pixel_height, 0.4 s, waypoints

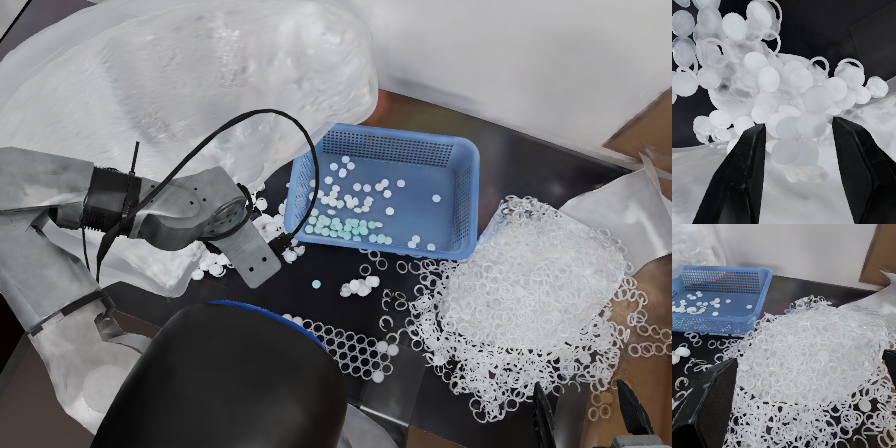R 263 573 10, -2 28 96, 100 1 2, 82. L -148 674 215, -10 99 7, -76 -4 -64, 35. Camera 753, 0 94 33, 100 0 0

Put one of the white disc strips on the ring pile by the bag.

R581390180 L231237061503486499493
